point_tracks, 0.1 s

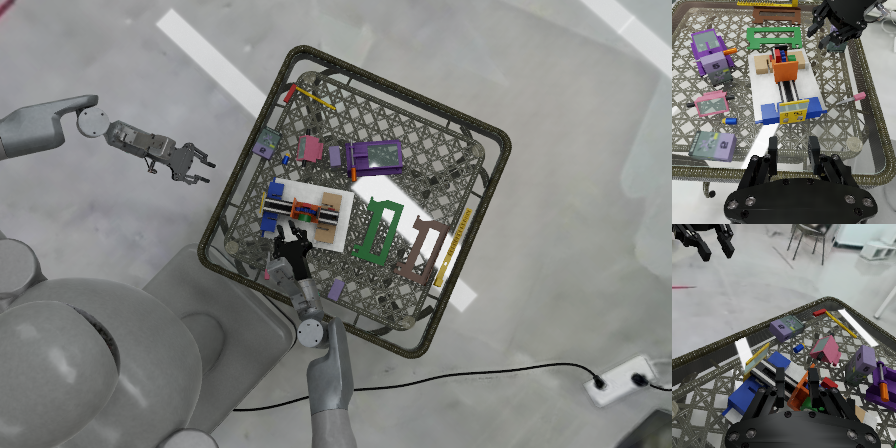R -113 12 1340, -29 -89 36, 90 -37 -21, 22. L -296 -119 1324, 82 35 45, -35 93 -9, 30. Camera 1491, 0 -10 -99
0: (300.4, 277.3, 1.297)
1: (278.6, 232.5, 1.344)
2: (294.7, 225.7, 1.335)
10: (154.7, 149.9, 1.269)
11: (201.5, 181.5, 1.321)
12: (209.5, 161.4, 1.326)

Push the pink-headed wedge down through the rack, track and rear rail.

0: (305.5, 278.4, 1.308)
1: (279.0, 236.0, 1.351)
2: (293.3, 227.7, 1.339)
10: (154.7, 149.9, 1.269)
11: (201.4, 181.6, 1.321)
12: (209.5, 161.3, 1.326)
